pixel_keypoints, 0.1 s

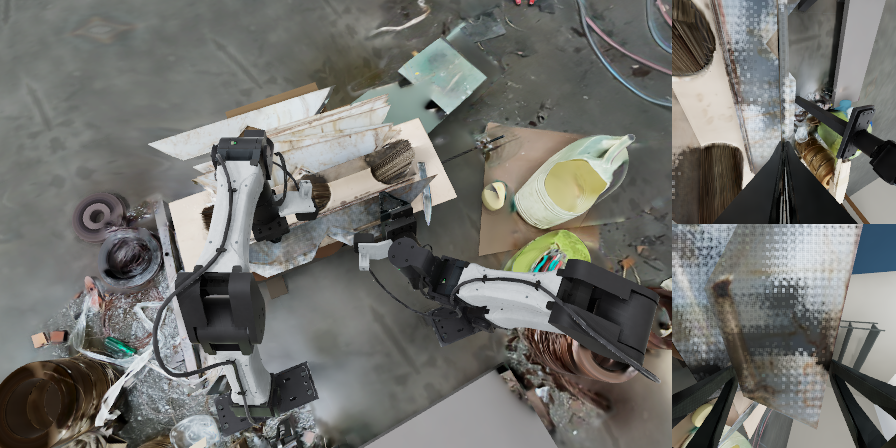R 109 -27 852, -33 -71 62, -14 -61 -78, 95. L -126 27 805, 11 56 82, 35 75 -56, 4. Camera 892, 0 -26 -96

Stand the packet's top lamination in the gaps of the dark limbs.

R575541483554512494547455498 L425467499441522503439512498
